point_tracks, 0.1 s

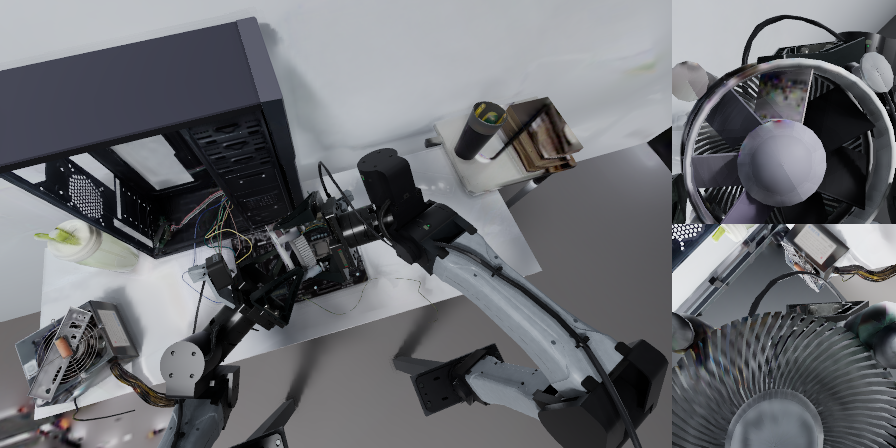R -67 39 503, -93 31 19, 36 83 42, 91. L -81 64 502, 66 -74 9, 39 25 -88, 98. Camera 771, 0 -37 -93
0: (365.3, 224.9, 0.480)
1: (279.8, 219.3, 0.479)
2: (308.5, 274.2, 0.526)
10: (234.7, 320.7, 0.492)
11: (296.3, 278.0, 0.450)
12: (277.7, 251.5, 0.555)

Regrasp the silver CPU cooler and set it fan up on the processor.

0: (365.3, 224.9, 0.480)
1: (282.2, 223.9, 0.483)
2: (306.5, 270.4, 0.522)
10: (238.9, 309.0, 0.491)
11: (300.4, 264.1, 0.450)
12: (279.2, 239.5, 0.553)
